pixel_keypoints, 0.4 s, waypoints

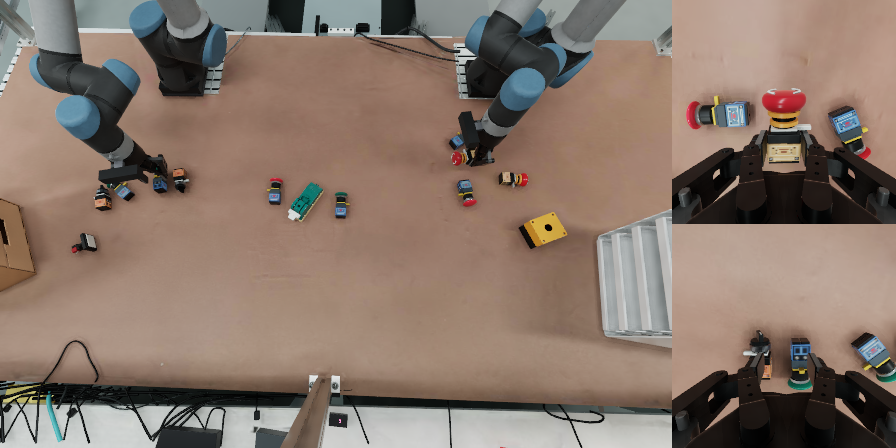R -524 -136 938, 1 30 95, -98 17 -4, 46. L 400 -200 958, 2 31 95, -11 -94 31, 34. Camera 937, -2 -31 -95

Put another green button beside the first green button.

R285395504325424504299430503 L654360491635392486637402497
